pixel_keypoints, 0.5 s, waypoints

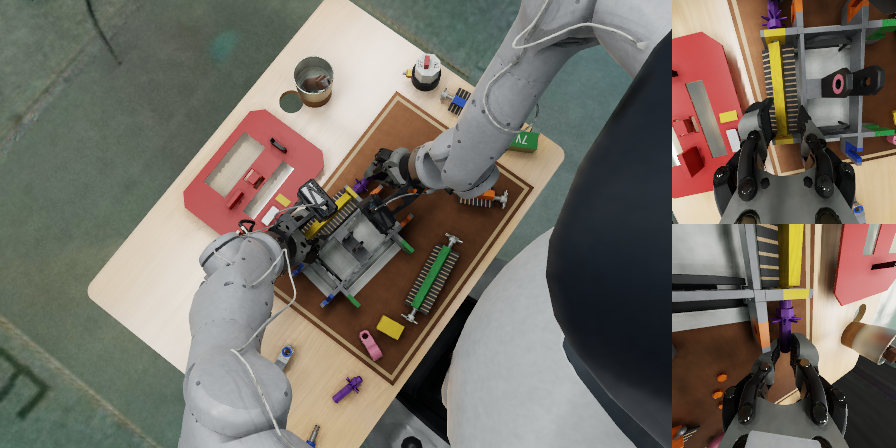R 76 -100 1115, -52 0 85, -62 -68 -38, 14. L -40 13 1064, 44 -24 87, 67 73 -13, 30. Camera 1109, 0 -17 -98

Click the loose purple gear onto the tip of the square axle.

R565394490541427494534415503 L442588459485569466466539464
